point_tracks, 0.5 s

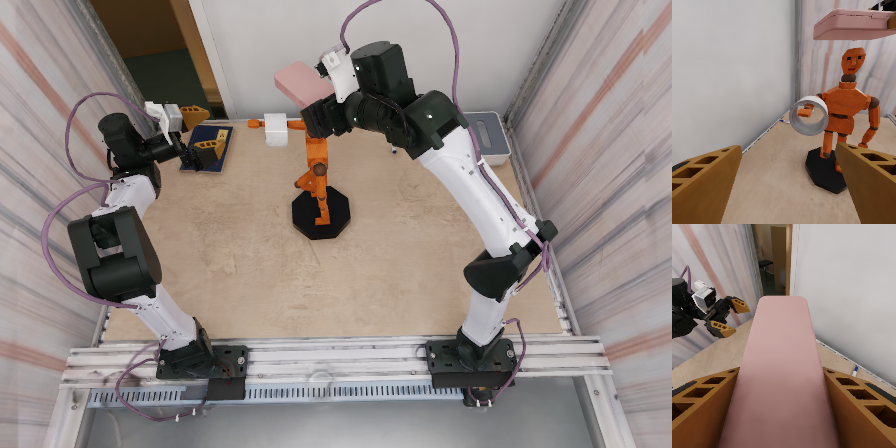R -20 -222 712, -58 -34 74, 75 -57 33, 68. L -275 -210 859, 87 -42 24, 49 77 -42, 93. Camera 939, 0 -50 -87
0: (366.8, 111.6, 0.624)
1: (306.2, 114.9, 0.697)
2: (342.7, 92.2, 0.727)
10: (158.5, 149.4, 0.830)
11: (221.0, 146.4, 0.835)
12: (203.1, 112.8, 0.883)

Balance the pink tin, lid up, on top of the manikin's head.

0: (366.0, 117.6, 0.637)
1: (315.3, 115.4, 0.718)
2: (334.4, 103.6, 0.734)
